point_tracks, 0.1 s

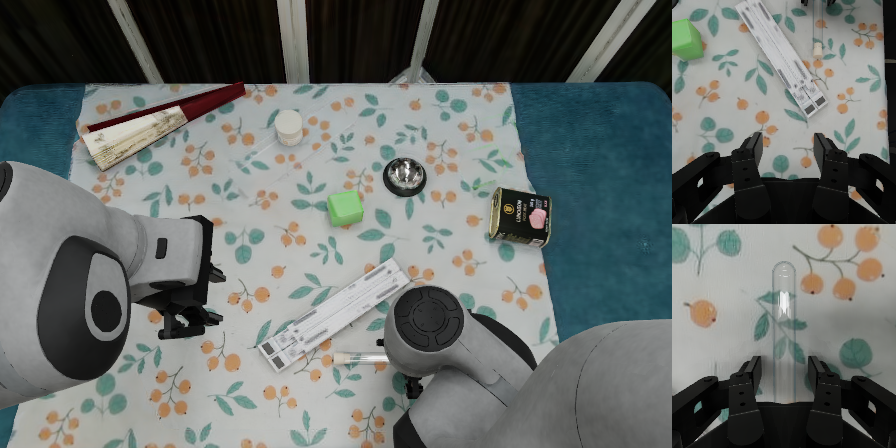R 121 220 783, 8 38 92, 1 92 -38, 42. L -166 98 640, 31 36 88, 2 92 -38, 47. Camera 825, 1 -38 -92
0: (414.7, 347.2, 0.673)
1: (408.6, 338.5, 0.795)
2: (411.1, 377.6, 0.771)
10: (154.9, 273.0, 0.534)
11: (210.5, 321.8, 0.627)
12: (214.5, 273.0, 0.653)

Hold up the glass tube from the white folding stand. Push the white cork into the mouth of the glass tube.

0: (420.1, 344.2, 0.642)
1: (413.0, 335.3, 0.765)
2: (415.8, 376.0, 0.741)
10: (154.9, 273.0, 0.534)
11: (210.5, 321.6, 0.627)
12: (214.5, 273.1, 0.653)
